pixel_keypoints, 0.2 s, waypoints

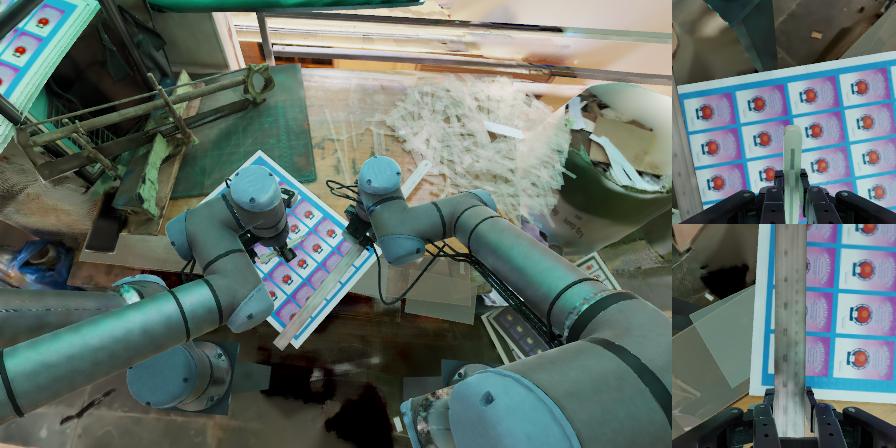R 80 31 960, 0 39 92, -78 -57 24, 30. L -135 58 888, -1 38 92, -62 -72 30, 16. Camera 965, 1 -38 -92

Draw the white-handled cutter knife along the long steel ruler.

R532509515532538517525531510 L437509499443531496447541502
